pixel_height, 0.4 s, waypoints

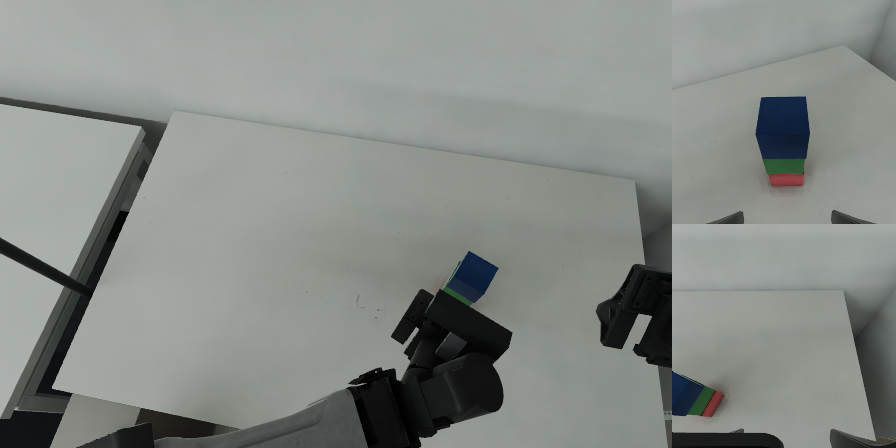R 366 533 122, 14 68 72, 98 0 -19, 74. L 159 647 132, 47 49 73, 84 2 -55, 74. Camera 767, 0 90 43, 100 1 0

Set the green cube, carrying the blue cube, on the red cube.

R635319235501500500501 L443329128499500500501
